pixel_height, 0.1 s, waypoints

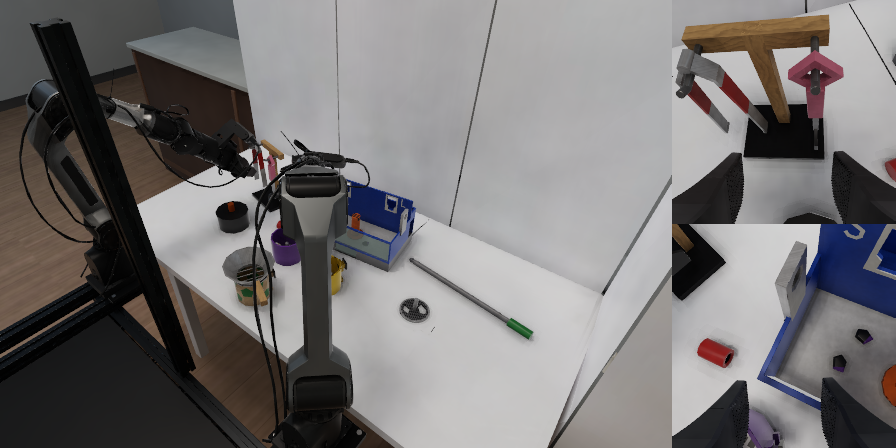R -57 631 866, -1 82 57, 99 8 -10, 43. L -243 602 996, 49 69 53, 64 13 -76, 53. Camera 764, 0 63 78, 100 0 0

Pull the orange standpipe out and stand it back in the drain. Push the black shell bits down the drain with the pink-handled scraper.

R344207135482526498501 L254164167485503502501
